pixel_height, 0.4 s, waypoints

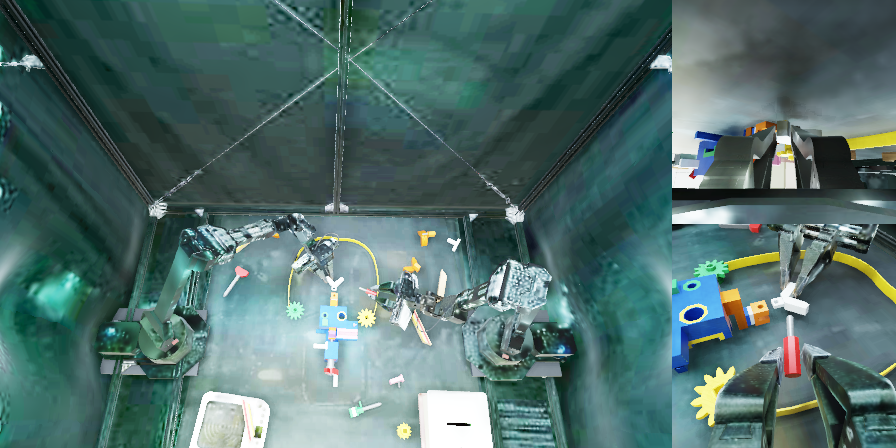R 136 1165 353, -88 34 32, 34 0 94, 11. L 1 1203 413, 48 61 -63, 79 3 62, 10. Camera 1231, 2 90 44, 100 -2 0

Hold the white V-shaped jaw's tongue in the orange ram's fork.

R376293065500502500489 L329277035501499498490
